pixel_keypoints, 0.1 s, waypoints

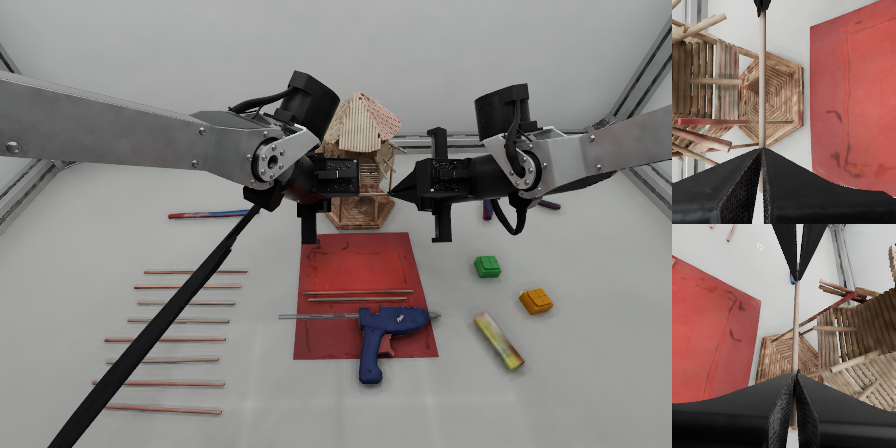R 100 -51 538, -64 7 76, -3 -100 6, 3. L -16 -48 536, 26 7 96, 2 100 -7, 3. Camera 475, -1 -69 -72

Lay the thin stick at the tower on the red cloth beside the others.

R626431516559459513559442513 L464428513491459510490443510
